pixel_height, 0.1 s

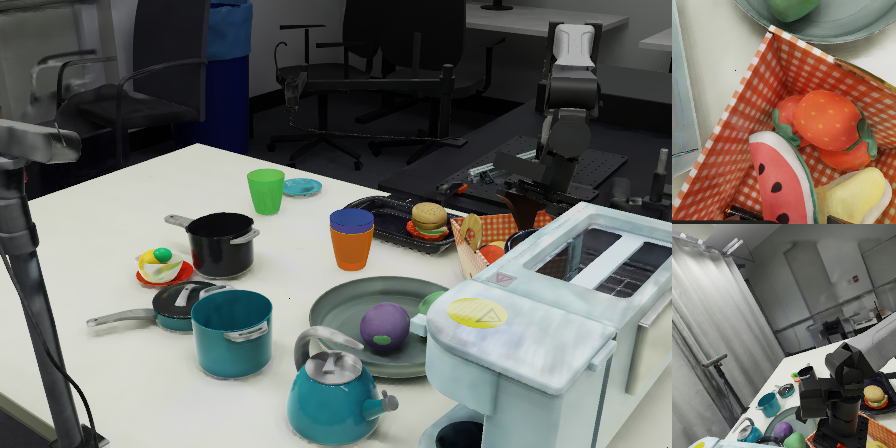R 338 528 1091, -31 92 -25, -62 0 79, 68. Camera 614, 0 41 91, 100 0 0

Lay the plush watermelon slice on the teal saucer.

R540250076499500501499
